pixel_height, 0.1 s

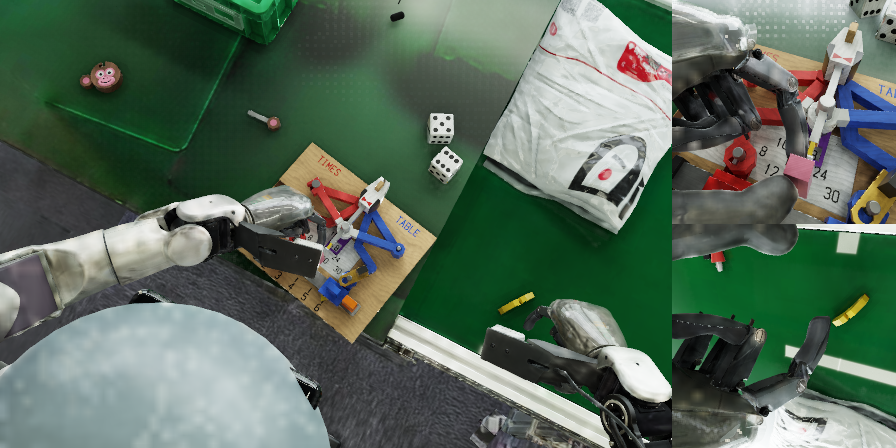R 276 1014 107, -28 95 -15, 7 18 98, 43, tips 94 93 104, 39 151 136, 15 103 70, -4 109 76, -20 104 68. L -32 1072 259, 47 77 -43, -64 -3 -77, 11, tips 91 -112 95, 40 -131 129, 15 -102 70, -3 -112 70, -17 -107 70. Camera 1157, 0 96 27, 100 0 0

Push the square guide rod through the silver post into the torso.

R531346143500500500498t500501500i500500500m500500500 L316250086500500500489t500500500m500500500
